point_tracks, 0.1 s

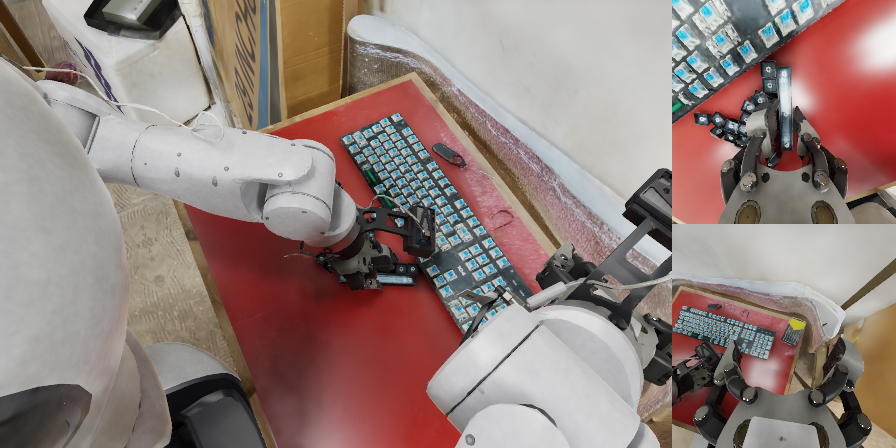R 266 64 457, 64 -17 75, 65 64 -40, 121. L 61 82 764, 42 49 76, -8 86 -51, 17. Camera 713, 0 -51 -86
0: (591.2, 338.5, 0.367)
1: (560.2, 243.3, 0.485)
2: (695.6, 350.1, 0.428)
10: (344.0, 241.0, 0.672)
11: (375.1, 288.5, 0.754)
12: (376.0, 266.4, 0.773)

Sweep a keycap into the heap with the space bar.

0: (590.6, 338.5, 0.367)
1: (559.7, 243.2, 0.486)
2: (694.8, 350.0, 0.429)
10: (342.2, 234.8, 0.671)
11: (373.8, 278.5, 0.757)
12: (374.8, 266.7, 0.767)
